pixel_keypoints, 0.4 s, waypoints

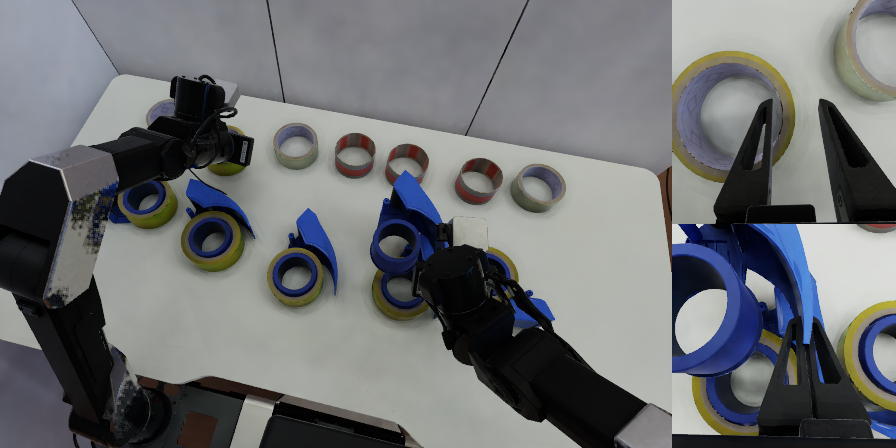R 161 46 606, 3 -45 89, 100 5 -1, 4. L -180 -154 753, 21 -25 94, 95 29 -14, 30. Camera 690, 0 -42 -91

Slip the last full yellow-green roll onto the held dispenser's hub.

R625619500599544500612545500 L376404553417399546397391545
